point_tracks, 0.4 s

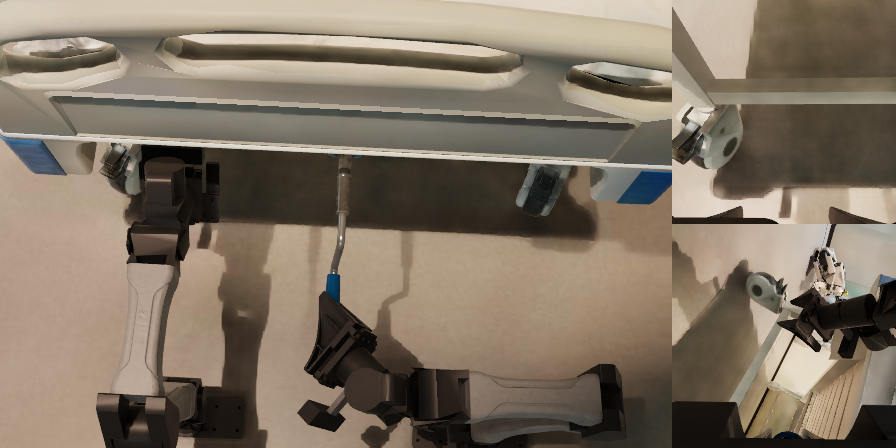R -8 115 1330, -65 -56 51, -41 -31 -86, 23. L -248 -44 1495, 2 -47 88, 100 5 0, 74. Camera 1618, 0 -34 -94
0: (385.4, 352.6, 1.268)
1: (336.8, 304.8, 1.348)
2: (324.8, 297.9, 1.311)
10: (175.0, 231.6, 1.389)
11: (216.0, 198.9, 1.495)
12: (160.0, 196.0, 1.495)

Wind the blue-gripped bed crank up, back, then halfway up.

0: (371.9, 351.0, 1.269)
1: (319.2, 301.7, 1.336)
2: (314.0, 298.3, 1.319)
10: (175.0, 231.6, 1.389)
11: (216.0, 199.0, 1.495)
12: (160.1, 196.0, 1.495)
